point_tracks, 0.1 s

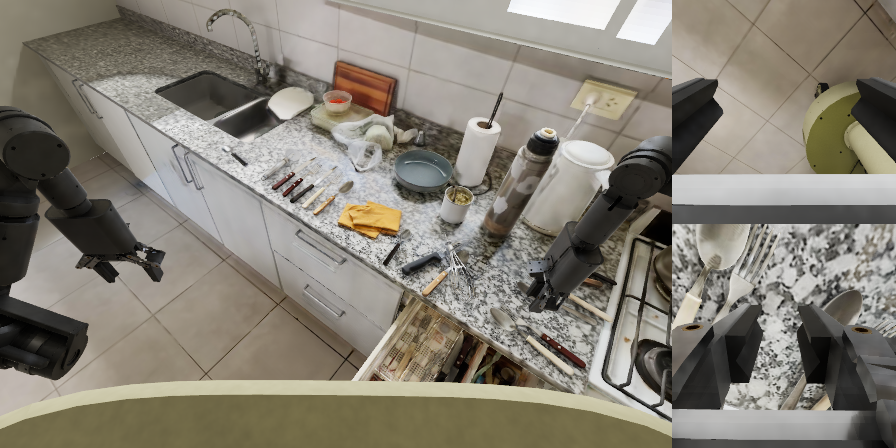R 438 166 702, 4 67 74, 24 -72 65, 24. L -408 112 656, 1 68 73, 100 -2 0, 78. Base. Camera 688, 0 -66 -75
0: (561.7, 268.2, 0.613)
1: (537.3, 308.5, 0.688)
2: (533.9, 290.8, 0.716)
10: (105.5, 240.9, 0.568)
11: (160.9, 278.1, 0.656)
12: (113.2, 279.0, 0.656)
base: (0.000, 0.000, 0.000)

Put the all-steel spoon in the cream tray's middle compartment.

0: (592.0, 259.7, 0.621)
1: (559.3, 299.3, 0.697)
2: (562.1, 283.6, 0.723)
10: (105.6, 240.8, 0.568)
11: (160.9, 278.0, 0.656)
12: (113.2, 278.9, 0.656)
base: (0.000, 0.000, -0.004)
